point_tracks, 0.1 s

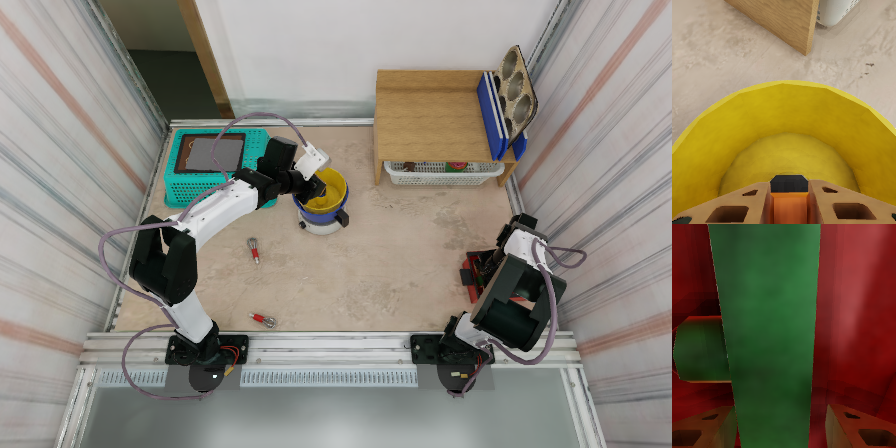R 395 153 979, 1 49 87, 18 86 -49, 37. L -46 -110 973, 58 -9 81, 64 67 -38, 14. Camera 960, -1 -48 -88
0: (501.4, 263.4, 0.874)
1: (480.3, 271.6, 0.992)
2: (488.1, 291.3, 0.965)
10: (287.9, 182.2, 0.875)
11: (322.8, 186.6, 0.966)
12: (314.9, 178.6, 0.979)

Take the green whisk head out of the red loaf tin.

0: (501.2, 263.4, 0.874)
1: (480.1, 271.7, 0.993)
2: (487.9, 291.3, 0.965)
10: (289.4, 184.6, 0.889)
11: (321.6, 187.2, 0.984)
12: (317.0, 182.5, 0.992)
